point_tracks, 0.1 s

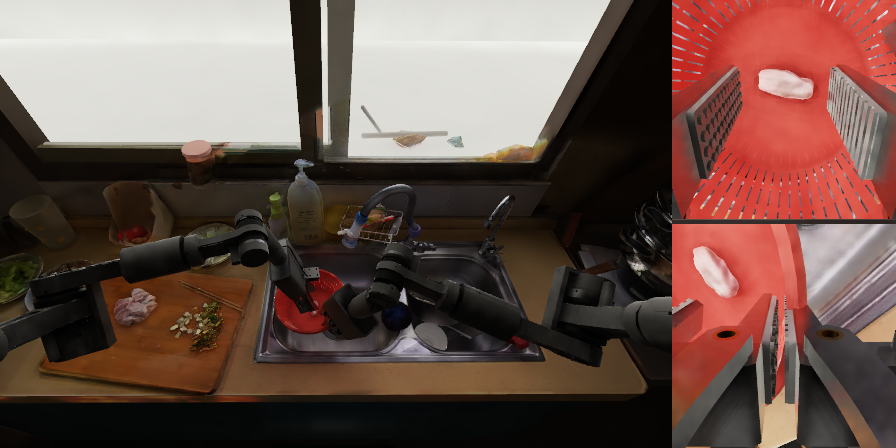R -18 240 768, -28 41 87, 61 78 -17, 3. L -62 185 801, 28 59 76, 18 75 -64, 44. Base. Camera 1009, 1 -68 -73
0: (343.9, 315.9, 0.664)
1: (325.8, 319.9, 0.770)
2: (331.5, 327.8, 0.766)
10: (293.3, 275.9, 0.709)
11: (313.1, 309.8, 0.780)
12: (309.8, 286.9, 0.821)
base: (0.000, 0.000, 0.000)

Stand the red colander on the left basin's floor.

0: (343.9, 315.9, 0.664)
1: (326.1, 320.5, 0.770)
2: (331.1, 327.4, 0.767)
10: (292.6, 272.4, 0.701)
11: (312.9, 307.4, 0.771)
12: (309.4, 283.5, 0.814)
